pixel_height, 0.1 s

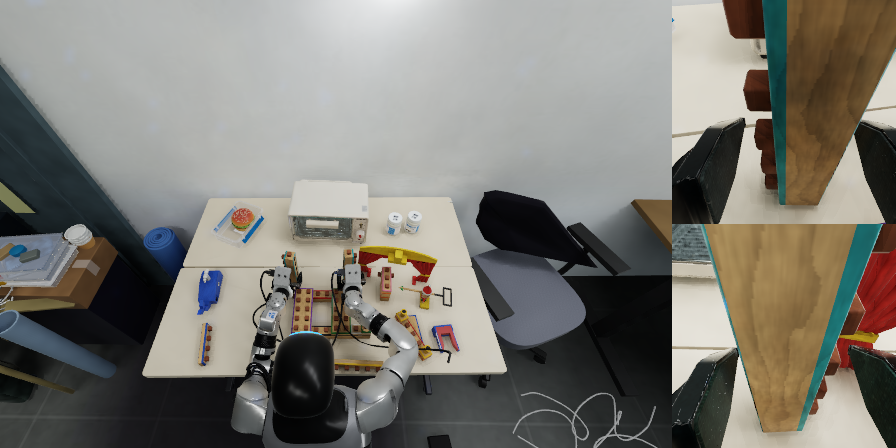R 53 949 557, -5 35 93, 100 0 6, 60. L -150 946 549, 17 34 93, 98 -1 -18, 60. Camera 1030, 0 78 63, 100 -1 0

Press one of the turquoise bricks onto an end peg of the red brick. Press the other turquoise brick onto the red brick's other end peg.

R350271081501499500469 L292273081500500501469
